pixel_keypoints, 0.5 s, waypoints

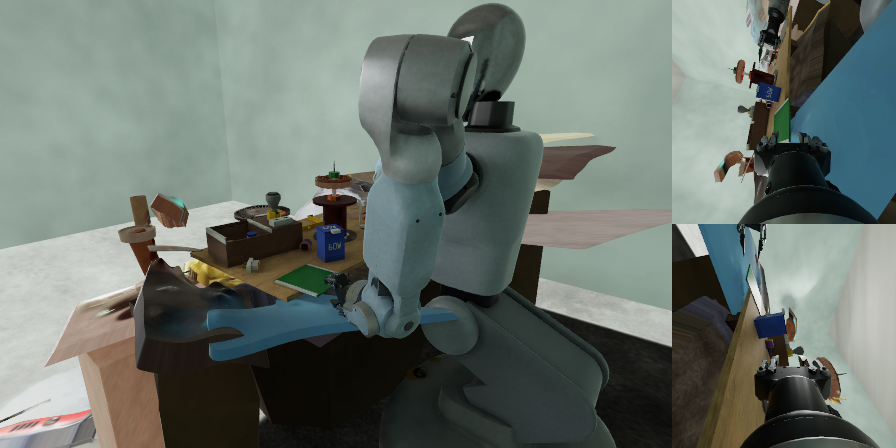R 91 -9 1217, -99 2 -11, 0 -99 -12, 47. L -16 160 893, -36 8 93, 33 94 5, 46. Camera 1052, -1 -96 -29

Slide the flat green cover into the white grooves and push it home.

R564495500528513501528479500 L503602565489612557482579558
